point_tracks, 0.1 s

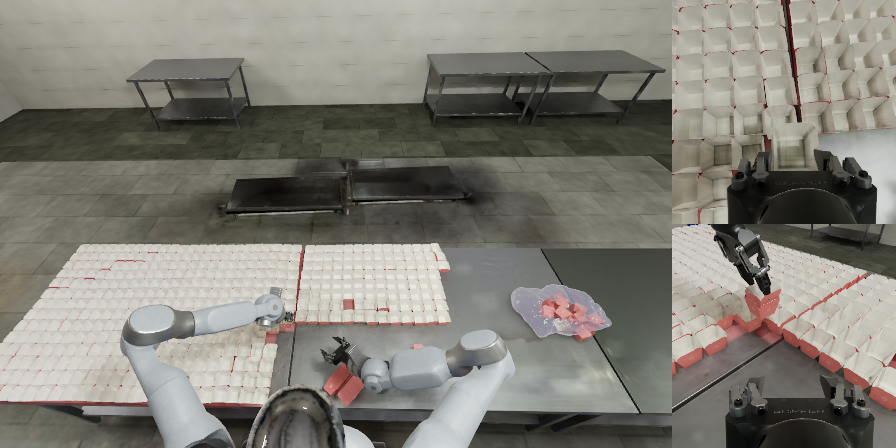R -36 492 1189, -56 -1 83, 72 -51 47, 67. L -219 409 1256, 5 40 91, 99 6 -8, 51. Camera 1322, -2 -70 -72
0: (344.3, 355.3, 1.089)
1: (319.4, 351.6, 1.169)
2: (335.0, 336.5, 1.210)
10: (279.1, 315.1, 1.147)
11: (293.6, 319.1, 1.254)
12: (277.5, 317.7, 1.259)

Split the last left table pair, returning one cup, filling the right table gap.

0: (344.3, 355.2, 1.090)
1: (319.3, 351.7, 1.168)
2: (335.1, 336.4, 1.210)
10: (285.4, 318.1, 1.133)
11: (300.4, 323.6, 1.234)
12: (285.5, 319.6, 1.248)
